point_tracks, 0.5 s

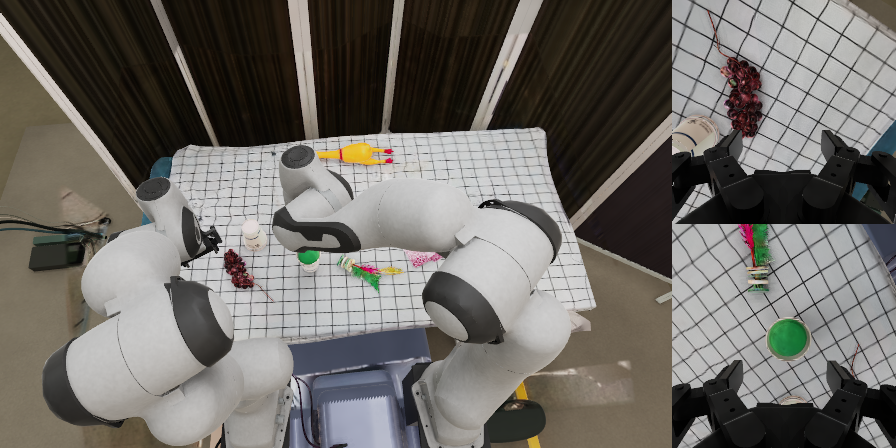R -77 27 1117, 0 50 87, -50 75 -43, 78. L -367 88 1127, 1 49 87, -86 45 -24, 74. Camera 1184, -2 -49 -87
0: (304.5, 210.5, 1.012)
1: (316.8, 220.3, 1.138)
2: (297.5, 248.0, 1.096)
10: (186.6, 235.8, 1.023)
11: (184.6, 264.5, 1.116)
12: (217.1, 248.4, 1.138)

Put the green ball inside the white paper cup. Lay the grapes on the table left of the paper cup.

0: (311.0, 208.9, 0.996)
1: (323.6, 218.2, 1.121)
2: (304.6, 246.7, 1.081)
10: (186.4, 235.6, 1.023)
11: (184.4, 264.3, 1.116)
12: (216.8, 248.2, 1.139)
